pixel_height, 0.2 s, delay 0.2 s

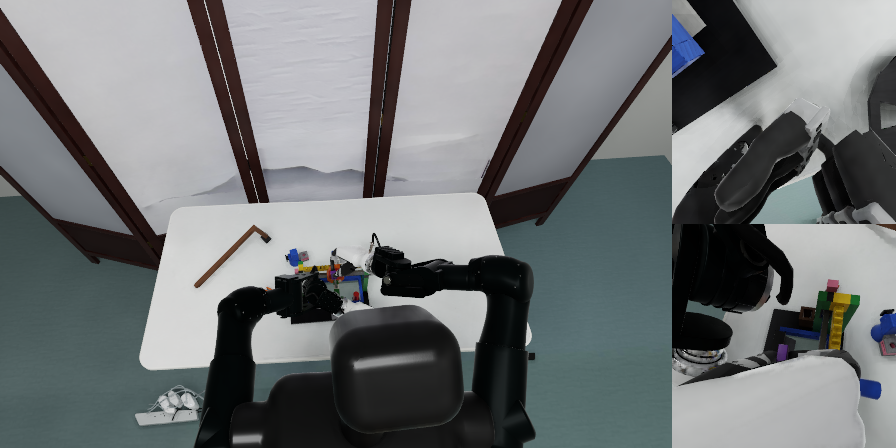R -17 998 524, -60 76 -25, -28 9 95, 8, tips -18 145 183, -14 174 188, -25 143 149, -46 148 144, -68 151 138. L 79 1171 418, -6 100 -7, 88 2 -47, 35, tips 44 114 189, 44 187 194, 49 130 149, 69 134 140, 89 138 129. Camera 1182, -1 82 57, 100 1 0

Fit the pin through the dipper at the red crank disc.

R333274184500500500492t500499500i500500500 L365332011500500500465t501507499i501490501m500500500
